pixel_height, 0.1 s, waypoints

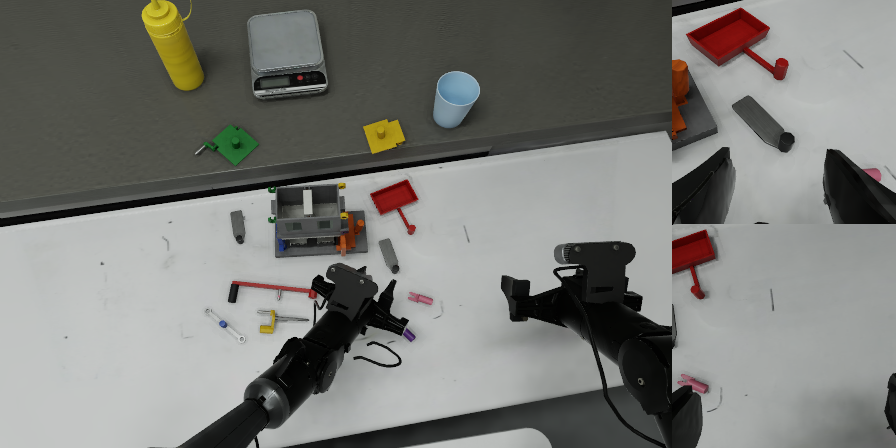R 292 598 159, -6 81 58, 100 5 5, 98. L 66 709 191, 48 57 67, 86 -15 -49, 46. Camera 794, 0 92 38, 100 0 0

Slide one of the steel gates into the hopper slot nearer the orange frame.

R561271201504504495501 L383280072512496501501
